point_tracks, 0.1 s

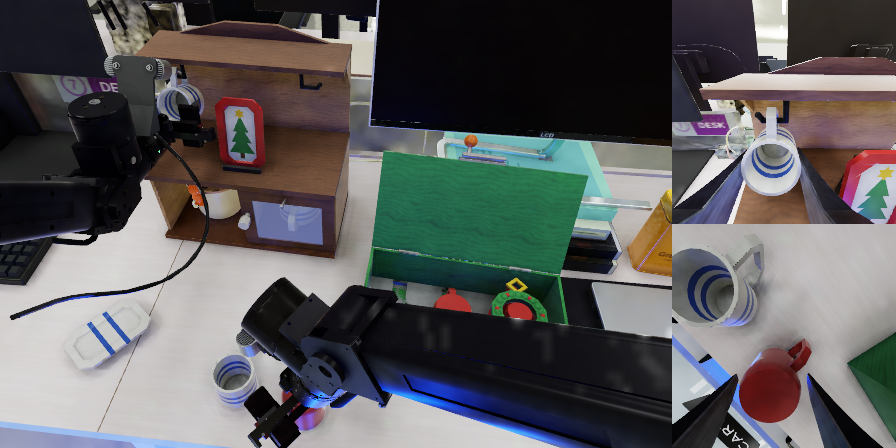R -40 213 573, -22 49 84, 71 -51 48, 69. L -238 -178 697, 16 -65 74, 99 11 -11, 54. Camera 607, 0 -69 -72
0: (322.6, 374.9, 0.472)
1: (275.7, 421.9, 0.551)
2: (329.7, 372.3, 0.594)
10: (140.2, 148.0, 0.608)
11: (201.3, 107.9, 0.693)
12: (155.1, 103.8, 0.701)

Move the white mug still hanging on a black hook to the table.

0: (322.6, 374.9, 0.472)
1: (275.5, 422.1, 0.551)
2: (329.9, 372.1, 0.594)
10: (130.6, 145.7, 0.607)
11: (190.1, 104.3, 0.690)
12: (149.6, 100.6, 0.698)
